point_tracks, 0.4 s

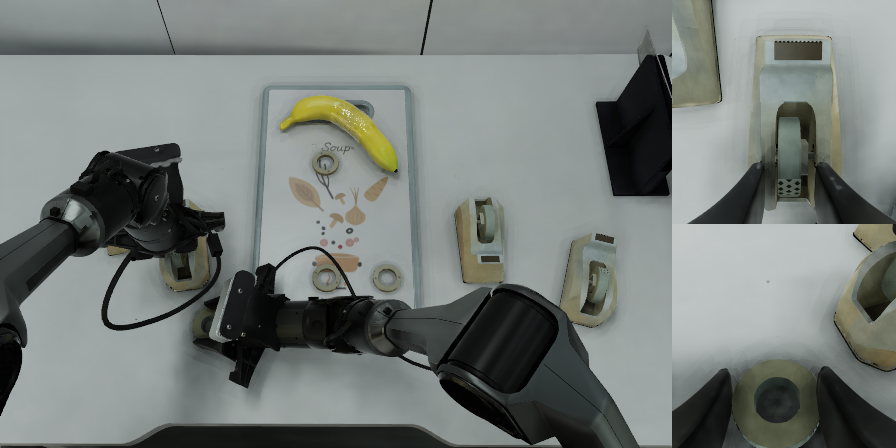R -162 130 884, -83 8 55, 18 -90 41, 43. L -208 27 870, -1 29 96, 99 -14 6, 26. Camera 875, 0 -41 -91
0: (284.4, 324.3, 0.818)
1: (204.7, 347.7, 0.871)
2: (217.2, 301.1, 0.897)
10: (150.3, 217.0, 0.756)
11: (191.4, 242.7, 0.872)
12: (155.5, 247.8, 0.869)

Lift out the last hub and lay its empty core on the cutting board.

0: (282.6, 315.8, 0.783)
1: (212.5, 324.7, 0.856)
2: (215.0, 308.9, 0.861)
10: (120.7, 187.3, 0.744)
11: (165.5, 214.1, 0.861)
12: (129.0, 219.8, 0.858)
